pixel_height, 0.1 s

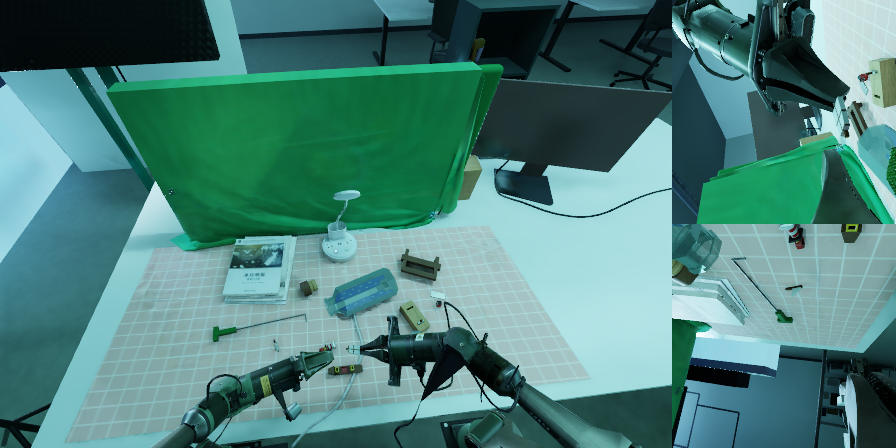R 62 717 227, -81 57 15, -8 14 -99, 5. L -33 702 206, 93 9 37, -15 98 14, 30. Camera 916, -1 75 66, 100 2 0

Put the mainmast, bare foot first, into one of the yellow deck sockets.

R367352201499500501495 L327358214500500500499
